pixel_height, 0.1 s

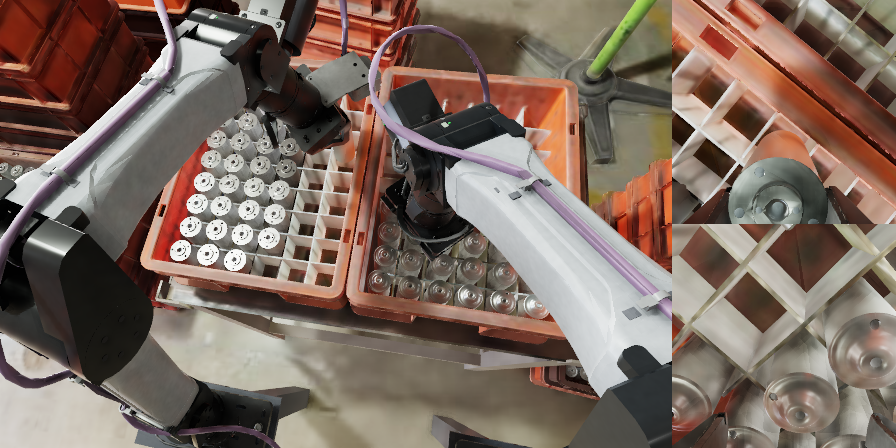R 67 555 200, -4 100 6, 57 7 -82, 54. L -49 501 336, 37 91 21, 49 0 -87, 34. Camera 666, -9 93 35, 100 10 0

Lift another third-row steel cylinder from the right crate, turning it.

R420227110500500500499 L333131162499499500484
